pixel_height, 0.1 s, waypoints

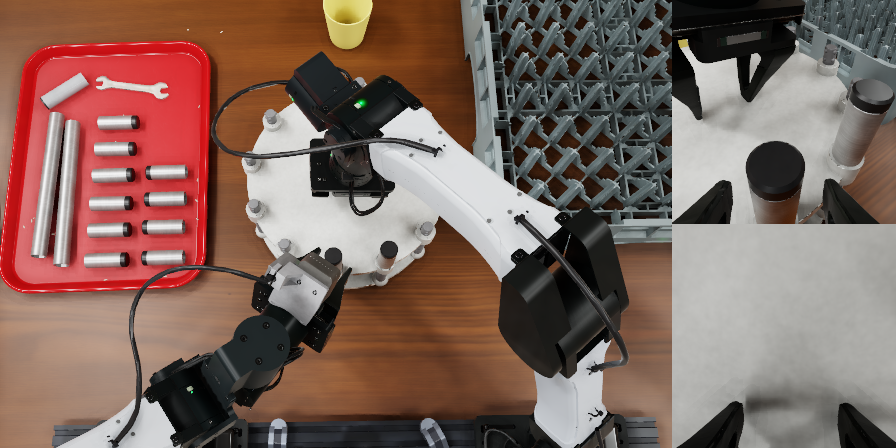R 14 797 308, -8 99 11, 100 8 2, 47. L -7 763 184, 54 33 78, 83 -1 -56, 45. Camera 915, 0 95 30, 100 0 0

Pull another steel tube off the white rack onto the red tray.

R351197091493500494501 L330265150502499500501
